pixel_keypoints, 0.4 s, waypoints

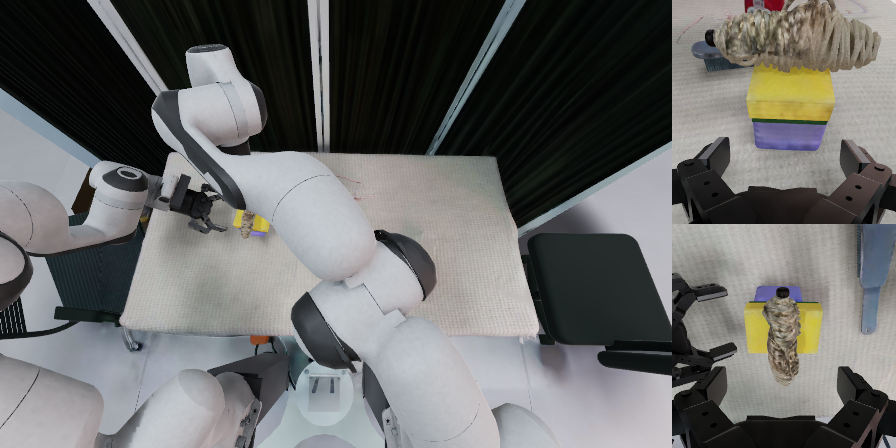R -246 -94 739, -6 65 75, 99 13 -4, 85. L -331 -27 861, 82 31 48, -13 92 -36, 85. Camera 856, 1 -36 -93

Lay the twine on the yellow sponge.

R397384489388439491426448490 L343462481382504484390462481
